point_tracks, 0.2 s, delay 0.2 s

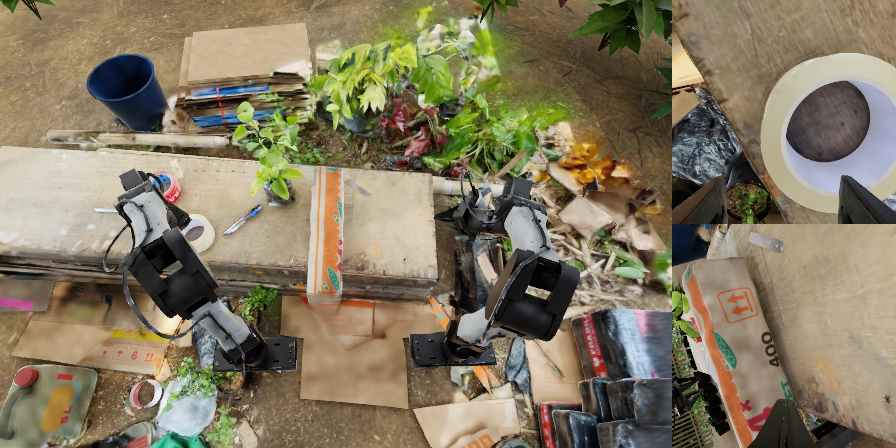R 272 -18 911, -72 -9 69, 48 65 59, 0. L -438 27 945, -16 32 93, 52 -78 36, 51. Camera 951, -1 -47 -88
0: (486.2, 221.2, 0.828)
1: (438.5, 214.6, 0.905)
2: (440.9, 219.7, 0.917)
10: (161.3, 219.3, 0.833)
11: (183.6, 223.9, 0.958)
12: (165.7, 244.6, 0.932)

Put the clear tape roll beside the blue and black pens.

0: (486.2, 221.3, 0.828)
1: (438.5, 214.7, 0.906)
2: (440.8, 219.7, 0.917)
10: (159.1, 218.9, 0.840)
11: (181.6, 224.3, 0.965)
12: (164.2, 244.6, 0.939)
